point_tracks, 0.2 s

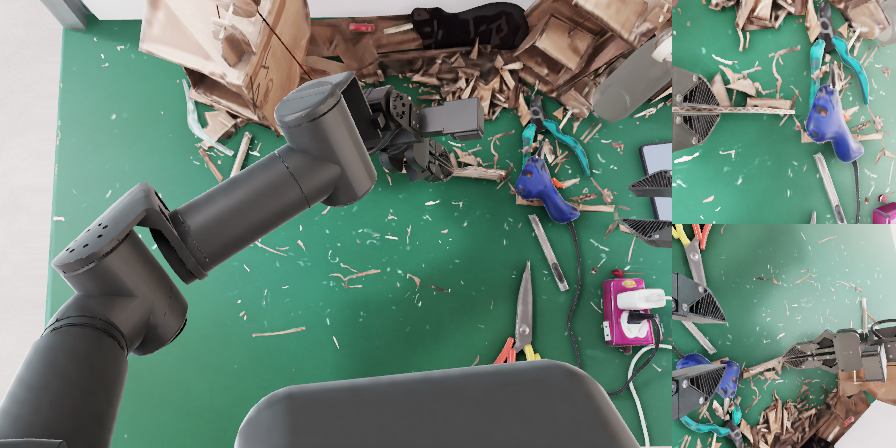R 363 -25 669, -61 -6 79, 33 -92 19, 39. L 169 -86 875, 56 21 80, -7 98 -21, 7. Camera 870, 0 -20 -98
0: (758.5, 206.5, 0.574)
1: (632.0, 225.8, 0.663)
2: (643.4, 180.5, 0.674)
10: (408.8, 144.9, 0.779)
11: (443.0, 177.5, 0.873)
12: (443.5, 161.3, 0.878)

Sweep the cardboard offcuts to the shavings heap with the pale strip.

0: (758.5, 206.6, 0.574)
1: (631.9, 226.0, 0.663)
2: (643.5, 180.2, 0.675)
10: (408.8, 134.5, 0.779)
11: (442.5, 166.9, 0.874)
12: (442.9, 151.7, 0.879)
